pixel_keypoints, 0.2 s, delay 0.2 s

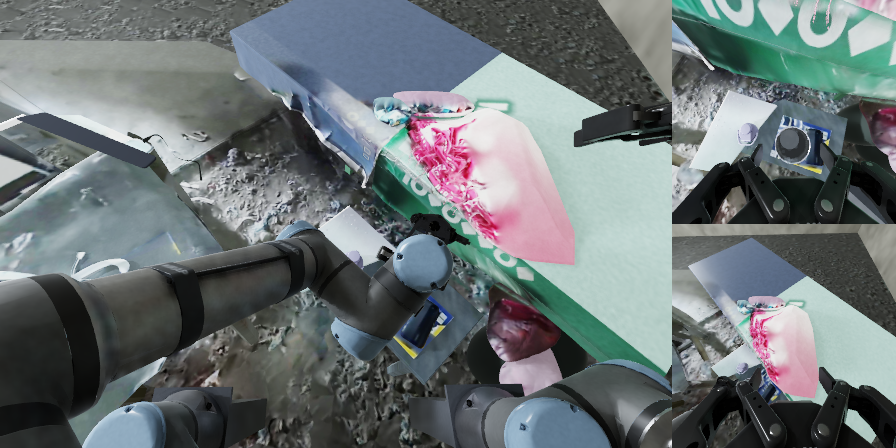R 368 -115 428, -2 -4 100, 100 -2 2, 87. L 165 101 712, 17 17 97, 87 43 -22, 88. Camera 917, 0 -46 -89

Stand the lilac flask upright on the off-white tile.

L578567506595587505552552505
